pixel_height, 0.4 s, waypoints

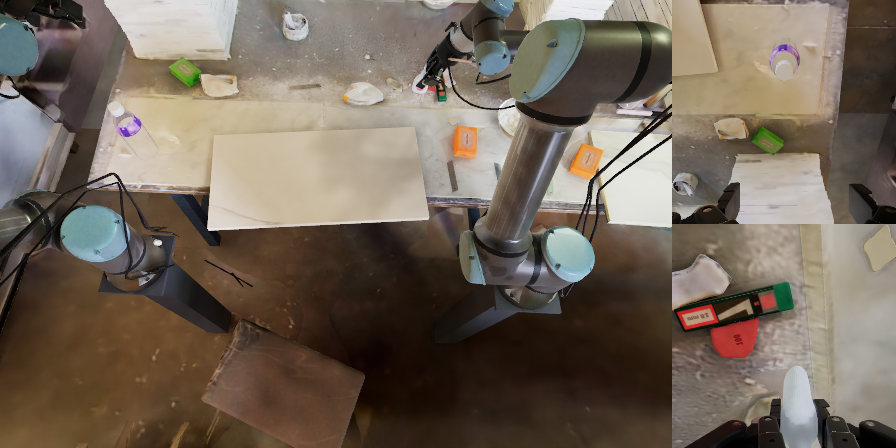R 265 943 894, -41 91 7, -19 -1 -98, 30. L -555 591 709, 2 88 48, -100 0 4, 88. Camera 1015, 1 91 41, 100 -1 0

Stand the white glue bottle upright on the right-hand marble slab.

R465073076496547495470
